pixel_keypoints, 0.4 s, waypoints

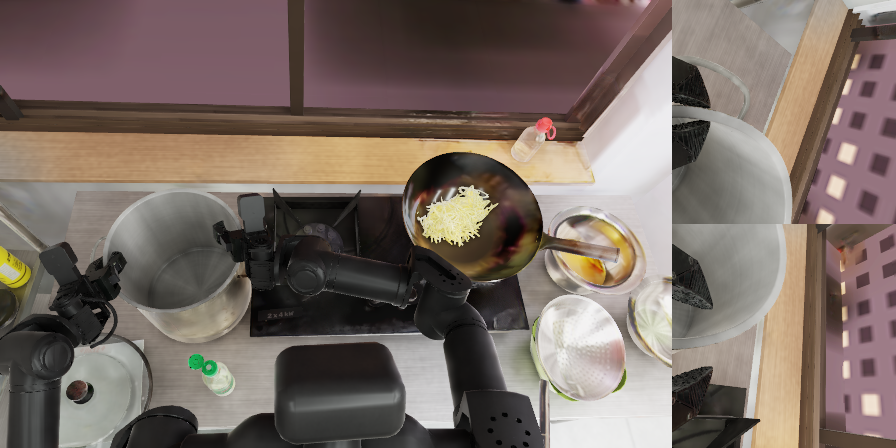R -240 -5 1147, -39 -34 85, 92 -15 36, 55. L -516 77 1109, -18 -39 90, 94 -35 3, 12. Camera 1347, 7 -46 -89

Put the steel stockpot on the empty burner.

R411531515382508513416500514 L263589500281547500274552500
